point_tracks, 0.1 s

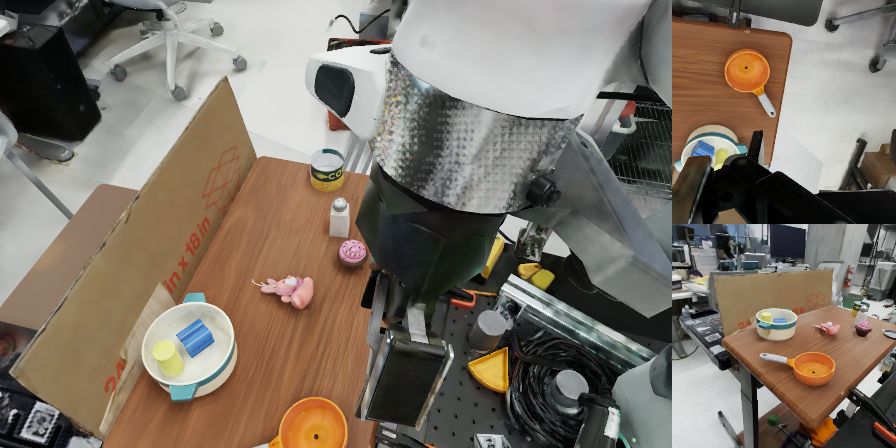R 26 96 352, -18 75 64, -9 63 -77, 88. Camera 683, 0 -64 -77
0: (421.9, 234.0, 0.275)
1: (374.3, 300.4, 0.393)
2: (370.1, 429.0, 0.310)

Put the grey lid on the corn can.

0: (421.9, 223.8, 0.298)
1: (379.4, 288.1, 0.417)
2: (373.5, 405.0, 0.334)
